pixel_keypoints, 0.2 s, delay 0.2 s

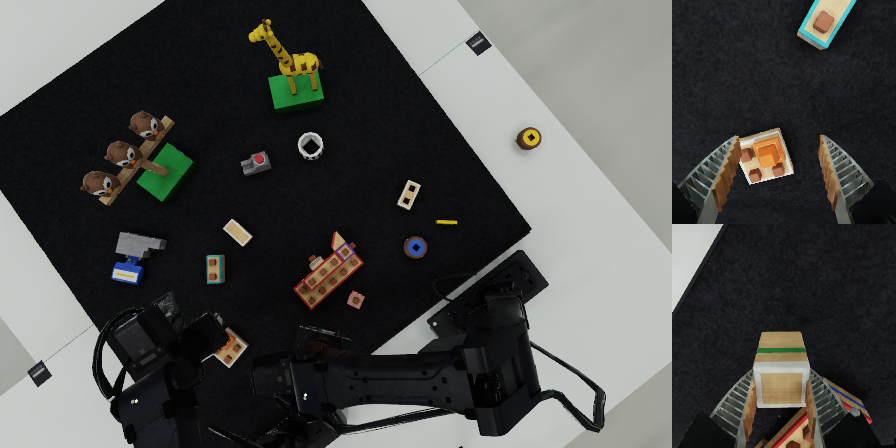R -25 246 732, 3 14 99, -97 -23 6, 30. L -260 205 699, -11 -7 99, 84 -54 6, 51. Camera 833, 0 -6 -100

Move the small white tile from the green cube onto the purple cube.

R491671464499673465487660467 L352692500386637500354669500
